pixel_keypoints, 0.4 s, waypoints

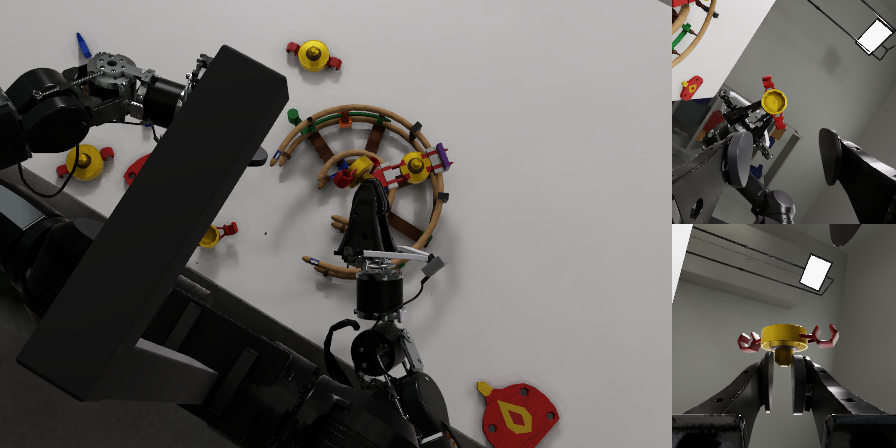R 43 -46 954, 3 -100 -3, -31 2 -95, 16. L -89 -109 950, 96 27 -3, 18 -70 -69, 63. Camera 1193, 0 -21 -98

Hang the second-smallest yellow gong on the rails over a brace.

R566553488562411504551409524 L298351485396292530399395502
